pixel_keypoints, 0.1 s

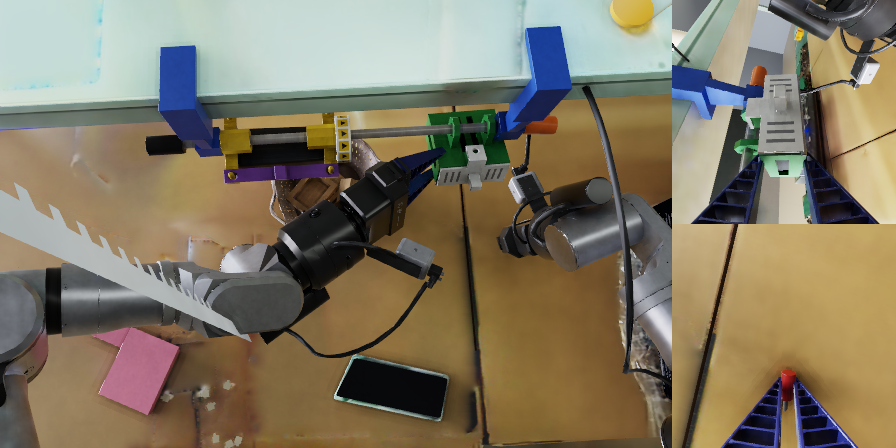R 333 24 932, -8 -1 100, 95 -31 7, 14. L 134 -80 660, 82 -51 25, 3 48 88, 38. Camera 924, 0 -24 -97

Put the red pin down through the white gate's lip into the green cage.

R710523491673522493683517492 L528478500599426496604392505
